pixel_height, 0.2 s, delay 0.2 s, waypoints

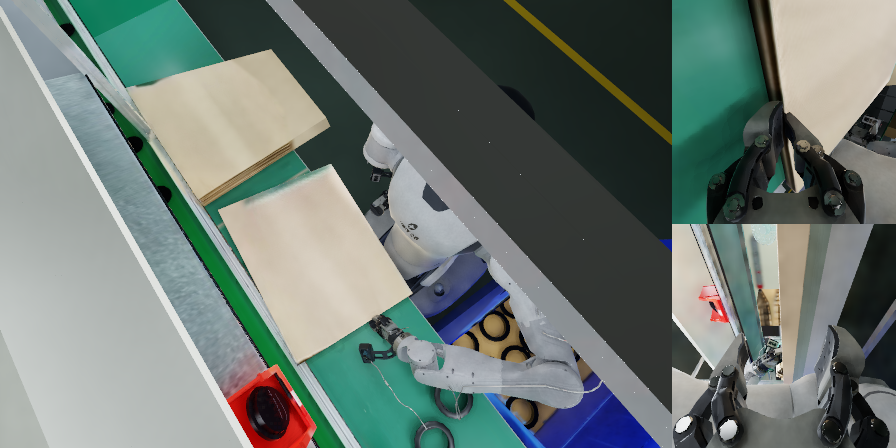R 142 1218 450, -79 -1 -61, 0 100 -1, 71. L 130 1216 55, -49 70 53, -30 -70 65, 0. Camera 1239, 0 95 30, 100 0 0

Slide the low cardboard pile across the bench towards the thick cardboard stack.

R374209020500500500499 L377308024500502504500
